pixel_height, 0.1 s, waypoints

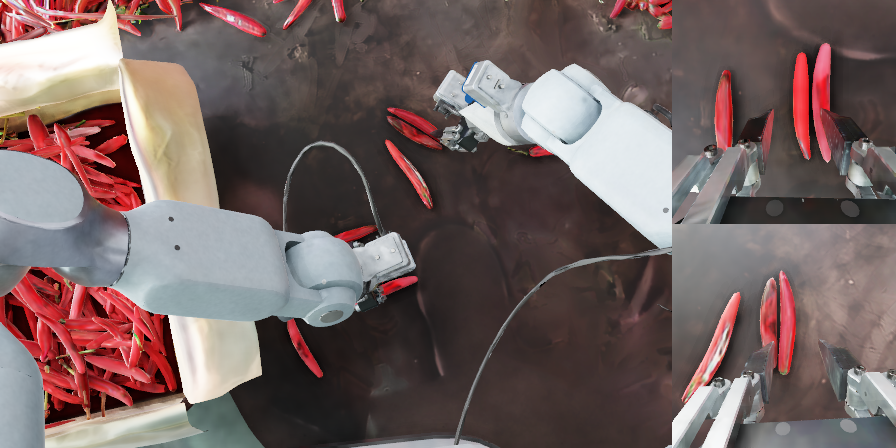R 157 1200 338, -36 91 21, 49 0 87, 40. L 54 1203 110, 24 96 10, 39 0 -92, 39. Camera 1242, 0 99 15, 100 0 0

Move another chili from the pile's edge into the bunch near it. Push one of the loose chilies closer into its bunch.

R463123051501504501504 L367272045500503501505
